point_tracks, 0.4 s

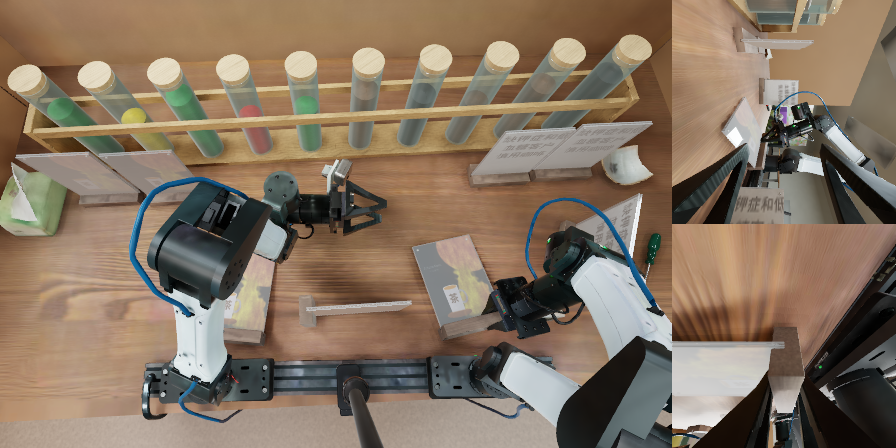R 298 183 709, -30 49 82, 23 87 -44, 23. L 77 -25 698, 100 3 0, 1 -32 -95, 72. Camera 786, 0 -31 -95
0: (538.0, 299.2, 0.611)
1: (486.8, 308.9, 0.719)
2: (496.1, 331.0, 0.700)
10: (313.1, 209.2, 0.698)
11: (379.7, 201.7, 0.655)
12: (374.2, 218.9, 0.742)

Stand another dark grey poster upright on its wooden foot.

0: (546.2, 271.3, 0.570)
1: (493.9, 288.5, 0.676)
2: (498.9, 299.0, 0.669)
10: (313.1, 209.3, 0.698)
11: (379.7, 201.7, 0.655)
12: (374.2, 218.9, 0.742)
